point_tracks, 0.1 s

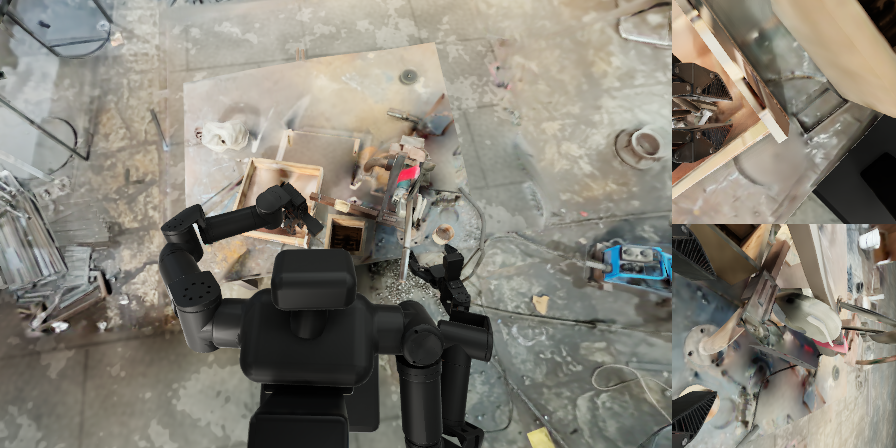R 296 70 1046, -15 -61 78, 98 -18 5, 108. L -153 19 1257, -7 42 90, -70 62 -34, 27. Camera 1254, 1 -30 -95
0: (443.2, 272.5, 0.953)
1: (408.7, 249.2, 1.043)
2: (447.1, 242.0, 1.050)
10: (295.1, 214.9, 1.148)
11: (292.0, 232.7, 1.248)
12: (301.0, 225.1, 1.265)

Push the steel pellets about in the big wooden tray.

10: (295.5, 215.7, 1.155)
11: (292.5, 233.2, 1.255)
12: (301.3, 225.8, 1.271)
